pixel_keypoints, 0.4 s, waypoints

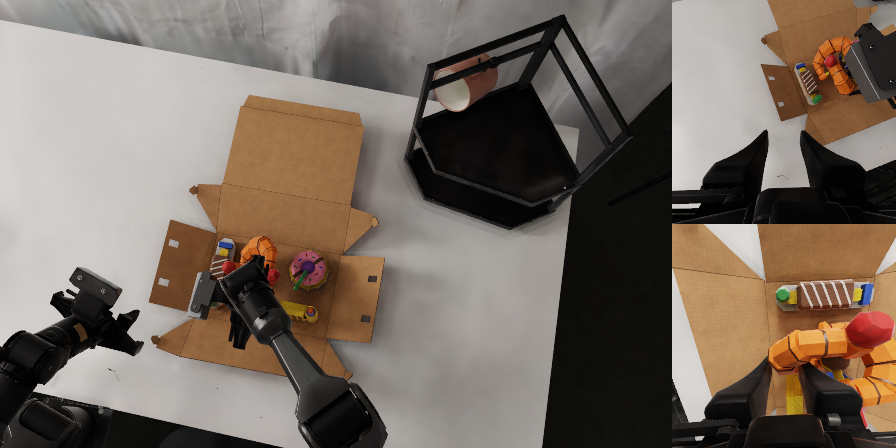R -157 152 1210, -8 26 96, 18 -94 27, 36. L -361 144 1114, 26 -17 95, 86 49 -15, 43. Camera 1272, 0 -28 -96

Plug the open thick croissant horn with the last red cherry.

R413611512415633515417618507 L243662500304643500271612500
